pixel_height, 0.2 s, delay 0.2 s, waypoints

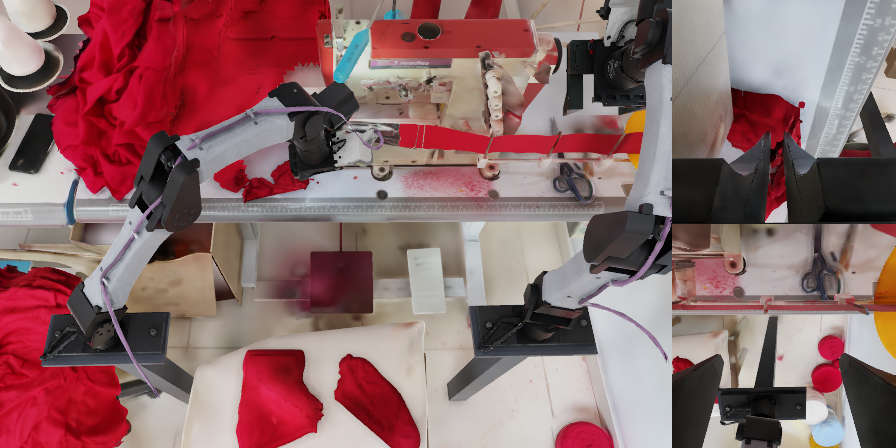R 413 719 554, 1 88 47, 100 -2 1, 87. L -70 972 578, 12 99 10, 9 9 -99, 9. Camera 1018, -1 90 43, 100 1 0

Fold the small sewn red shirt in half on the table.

R595106299500500500500 L308172054500504498491
